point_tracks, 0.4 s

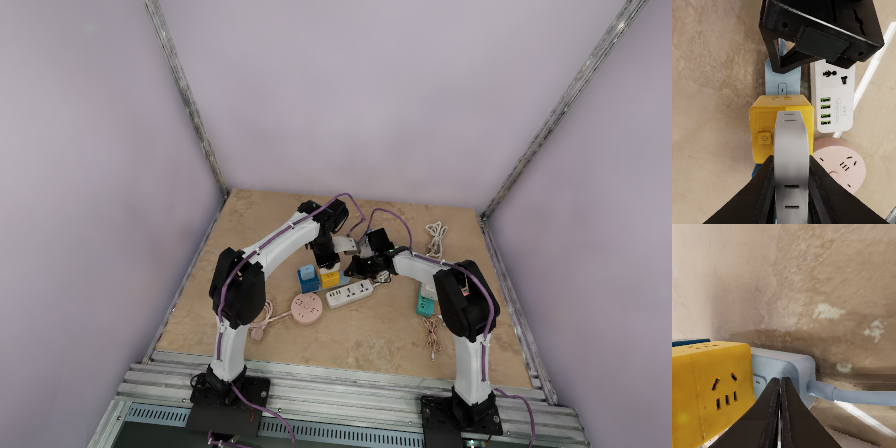R 39 172 937, -67 34 66, 74 29 60, 0. L -23 126 842, 13 61 78, 30 73 -62, 16. Camera 871, 3 -64 -77
0: (373.2, 264.8, 0.858)
1: (345.1, 272.6, 0.931)
2: (349.2, 273.6, 0.943)
10: (322.4, 242.8, 0.748)
11: (330.4, 268.7, 0.830)
12: (327.2, 259.3, 0.853)

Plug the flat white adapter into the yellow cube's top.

0: (373.1, 267.8, 0.861)
1: (346.1, 276.5, 0.936)
2: (350.3, 277.6, 0.947)
10: (322.1, 248.2, 0.766)
11: (329.4, 270.5, 0.854)
12: (327.7, 265.3, 0.866)
